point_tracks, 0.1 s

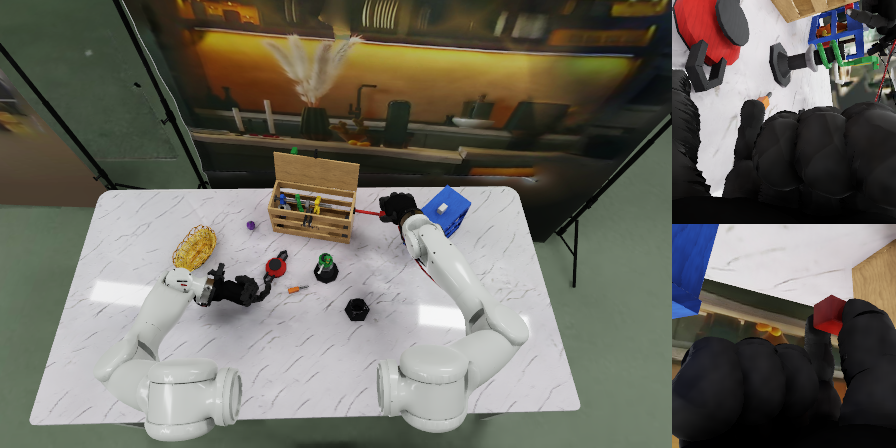R 154 -33 1356, -64 27 72, -19 85 -49, 16, tips 4 -132 190, 6 -170 191, 10 -130 121, 20 -128 110, 29 -125 98. L -245 184 1329, 39 -39 84, 91 29 -29, 43, tips -51 128 184, -47 192 185, -16 137 116, -2 136 108, 9 134 100. Camera 1298, 0 -50 -87
0: (410.7, 202.9, 1.269)
1: (383.5, 209.5, 1.365)
2: (382.0, 218.7, 1.347)
3: (0.004, -0.132, 0.190)
4: (0.006, -0.170, 0.191)
5: (0.010, -0.130, 0.121)
6: (0.020, -0.128, 0.110)
7: (0.029, -0.125, 0.098)
10: (238.2, 301.2, 1.229)
11: (268.5, 284.2, 1.320)
12: (251.7, 277.8, 1.339)
13: (-0.051, 0.128, 0.184)
14: (-0.047, 0.192, 0.185)
15: (-0.016, 0.137, 0.116)
16: (-0.002, 0.136, 0.108)
17: (0.009, 0.134, 0.100)

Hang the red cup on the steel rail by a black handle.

0: (410.7, 202.8, 1.269)
1: (383.2, 211.5, 1.361)
2: (382.3, 216.6, 1.351)
10: (238.8, 301.0, 1.230)
11: (269.7, 284.1, 1.320)
12: (252.0, 277.3, 1.340)
13: (-0.050, 0.129, 0.184)
14: (-0.046, 0.191, 0.185)
